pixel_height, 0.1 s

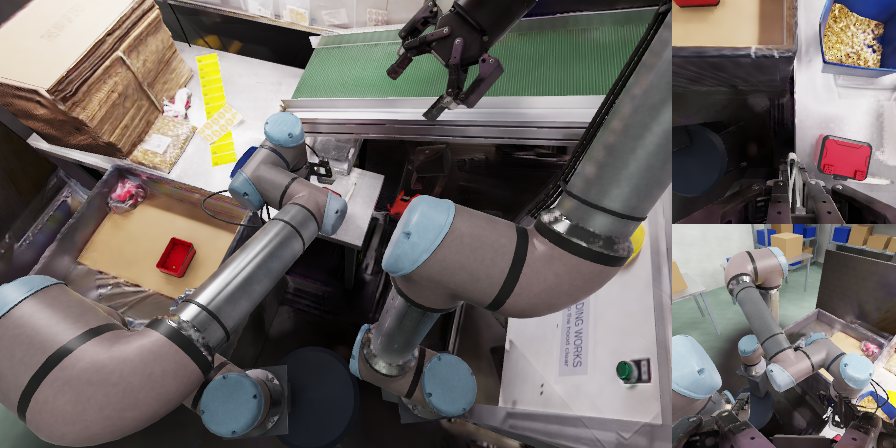R 95 353 372, -63 71 -33, -47 0 89, 88. L -111 809 451, 0 100 0, 33 0 94, 12. Camera 998, -2 90 44, 100 2 0

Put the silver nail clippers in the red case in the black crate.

R407098646500500500500 L285203222500500500488
